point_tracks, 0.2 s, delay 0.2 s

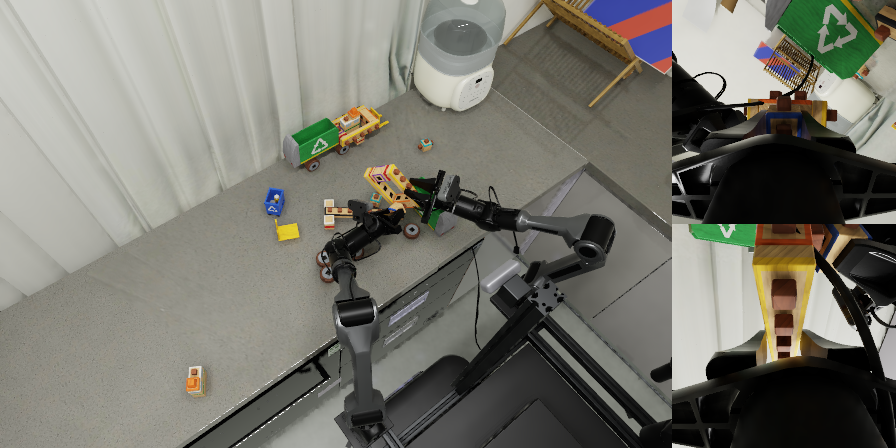R 206 -101 1300, -93 -31 21, -37 84 -40, 31. L 171 -34 1358, 77 -52 37, -53 -20 82, 31. Camera 1302, 0 -52 -85
0: (454.1, 200.3, 1.275)
1: (414.1, 179.6, 1.310)
2: (408.3, 194.6, 1.290)
10: (364.4, 234.4, 1.314)
11: (390.2, 210.6, 1.379)
12: (401.4, 213.8, 1.337)

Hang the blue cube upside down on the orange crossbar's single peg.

0: (454.2, 200.1, 1.275)
1: (412.5, 184.0, 1.305)
2: (410.2, 189.8, 1.297)
10: (368.1, 236.4, 1.312)
11: (397.0, 213.3, 1.364)
12: (401.4, 214.5, 1.348)
